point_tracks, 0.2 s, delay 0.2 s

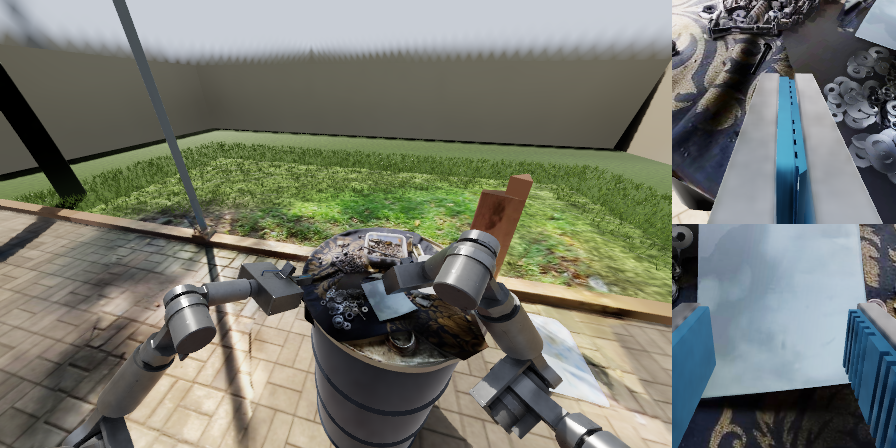R 168 167 576, -11 45 89, 98 -12 18, 44. L -81 155 609, 61 9 79, 71 37 -59, 0. Base. Camera 555, 1 -85 -53
0: (420.4, 276.3, 0.470)
1: (388.5, 289.2, 0.570)
2: (410.7, 285.0, 0.582)
10: (270.6, 285.2, 0.515)
11: (309.2, 281.4, 0.603)
12: (304.7, 277.7, 0.615)
base: (0.000, 0.000, 0.000)

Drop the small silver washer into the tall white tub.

0: (383.2, 280.3, 0.505)
1: (358.1, 295.5, 0.598)
2: (379.3, 290.1, 0.615)
10: (270.6, 285.1, 0.515)
11: (309.2, 281.3, 0.603)
12: (304.6, 277.6, 0.615)
